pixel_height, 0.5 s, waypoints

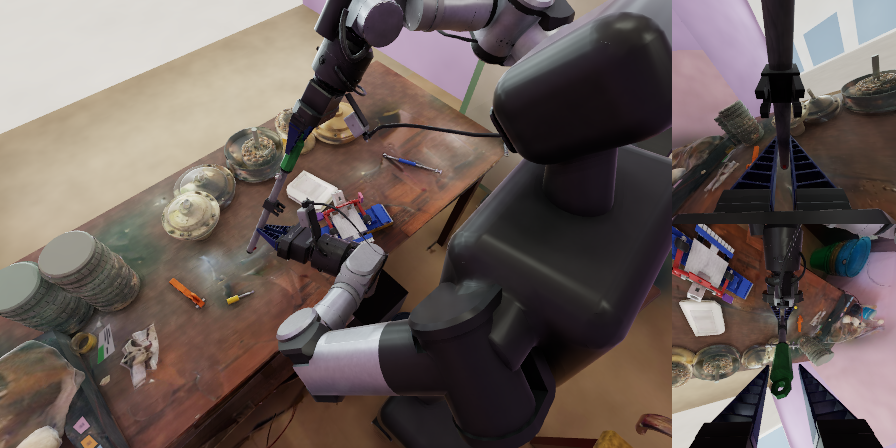R -83 523 516, -42 87 -26, -37 -43 -83, 44. L -181 738 452, -90 0 44, 40 43 81, 18. Camera 910, 0 85 53, 100 0 0

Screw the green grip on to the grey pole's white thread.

R295147386549400530500 L262228171500500500482
